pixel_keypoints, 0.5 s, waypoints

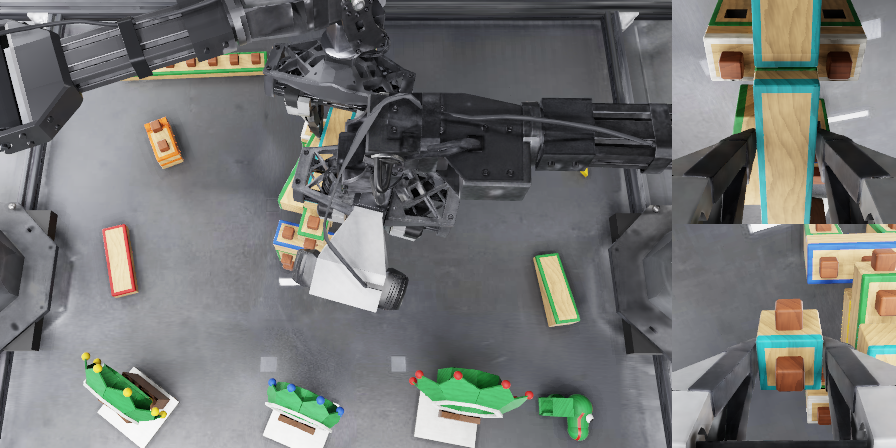R 35 -5 641, 1 29 96, -97 -23 8, 31. L 1 -107 697, -4 47 88, 97 23 -8, 31. Camera 806, 0 -29 -96

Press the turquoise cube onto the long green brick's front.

R538434499541497501523490497 L505265505508374507491369503
